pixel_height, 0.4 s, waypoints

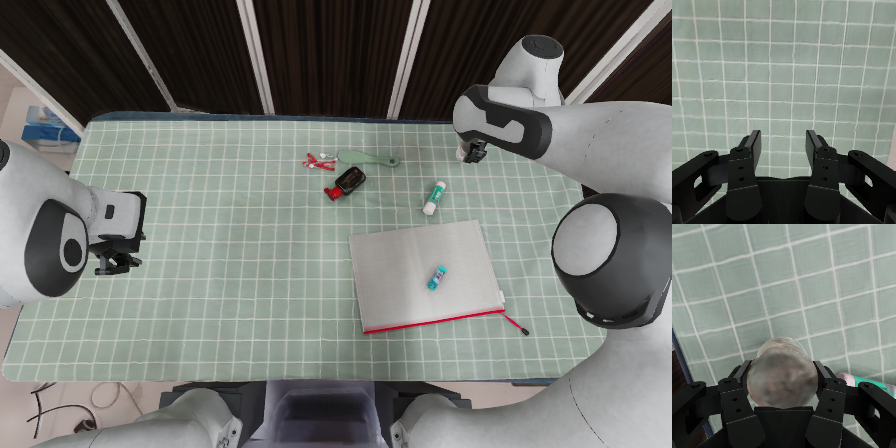R 360 795 486, 0 100 0, -23 0 -97, 52. L -364 664 182, 0 100 0, 3 0 -100, 41. Camera 878, 2 94 33, 100 -2 0

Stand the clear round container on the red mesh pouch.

R465197087500500500460 L135248214500500500501
